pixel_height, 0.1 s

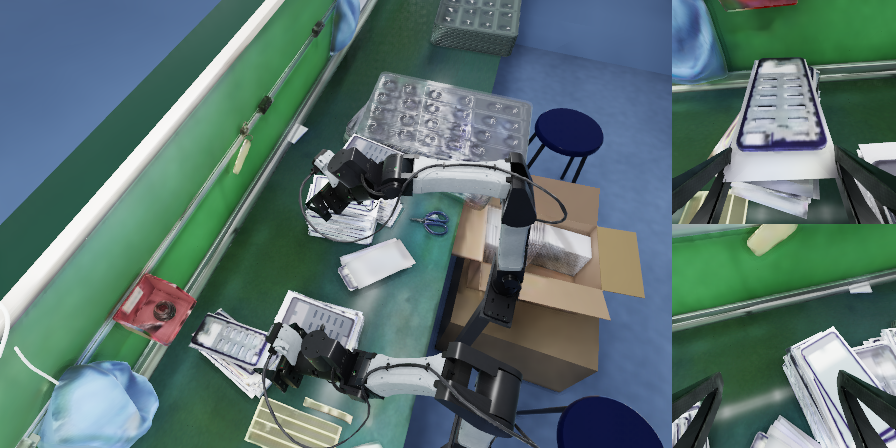R -33 824 655, -61 66 44, 58 0 81, 97. L -149 941 297, -87 40 29, 34 6 94, 84. Camera 1075, 0 83 56, 100 0 0

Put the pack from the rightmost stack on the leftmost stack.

R322193251500500500501 L267353130502501503494
